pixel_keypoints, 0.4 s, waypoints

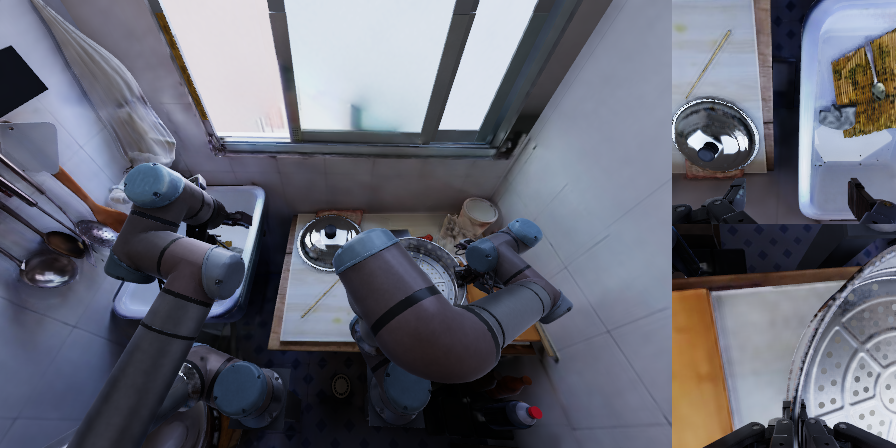R 433 207 880, -16 61 78, -97 -22 -3, 6. L -293 2 712, 3 21 98, -100 -2 3, 88. Camera 945, -1 -63 -77

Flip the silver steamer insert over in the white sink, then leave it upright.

R651555455631582460627580460
